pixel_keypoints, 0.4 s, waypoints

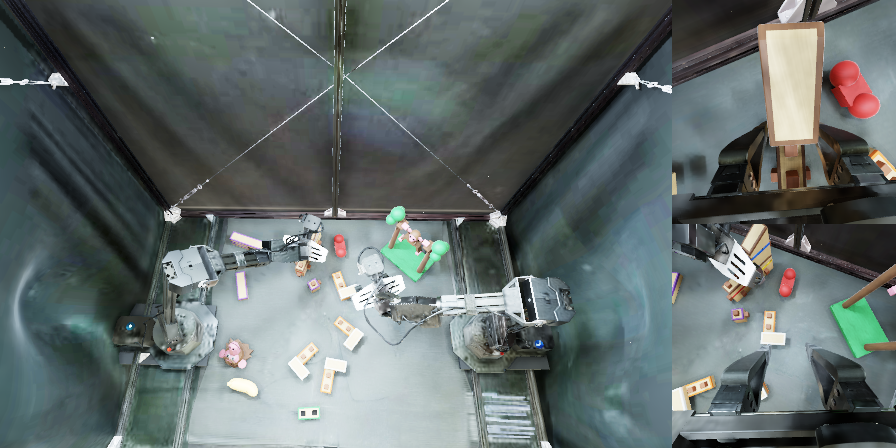R 89 174 1126, -27 -16 95, 91 -36 20, 45. L -89 83 1324, 16 -3 99, 94 32 -15, 51. Camera 1241, 2 -45 -89

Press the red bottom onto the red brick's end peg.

R546609500518595499542580501 L466541500478538503471534498
